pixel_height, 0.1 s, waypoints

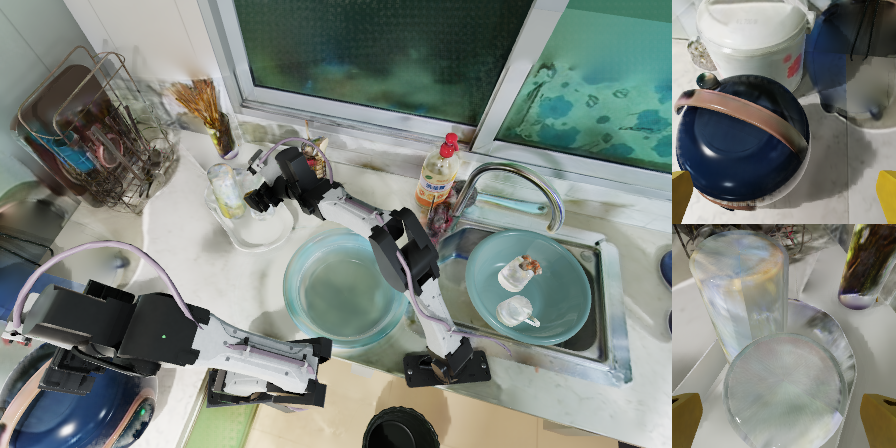R -211 815 576, -77 47 43, 49 1 87, 80. L -400 577 131, -80 60 11, 13 0 99, 94. Camera 972, -1 87 49, 100 1 0

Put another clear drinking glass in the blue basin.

R256184149500501500501 L074336395500500500501
